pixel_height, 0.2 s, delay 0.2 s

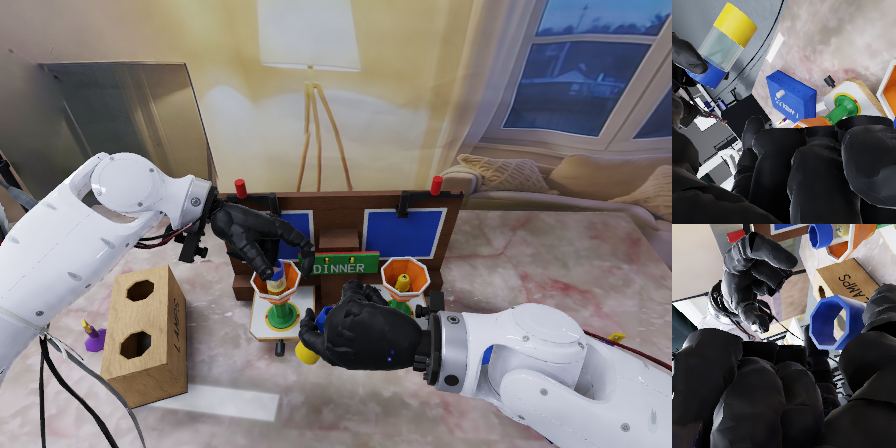R -8 428 255, -39 77 49, 87 49 -8, 32, tips -18 -127 181, -14 -172 183, -18 -134 104, -4 -136 98, 14 -135 95. L -73 416 317, 58 6 -81, 67 54 52, 51, tips -4 120 200, 0 186 188, 1 131 108, 14 131 99, 30 132 94. Camera 723, 0 70 71, 100 0 0

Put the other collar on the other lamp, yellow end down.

R343302296506493488468t500499500i500500500 L270242340515483499492t503503499i502497499
